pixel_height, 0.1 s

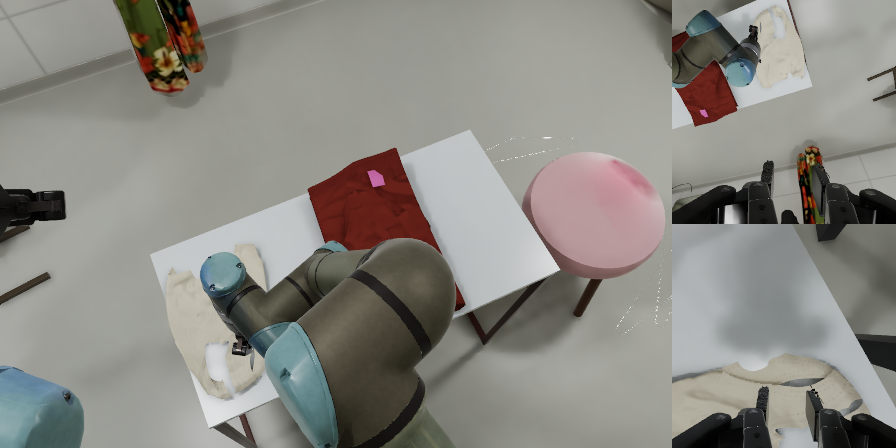R -175 1233 318, 4 100 -8, -14 -8 -99, 33. L -318 563 284, -1 88 47, -100 2 -5, 34. Camera 1335, 0 91 42, 100 0 0

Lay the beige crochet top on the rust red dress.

R243360084498470503501 L035207772500500500501
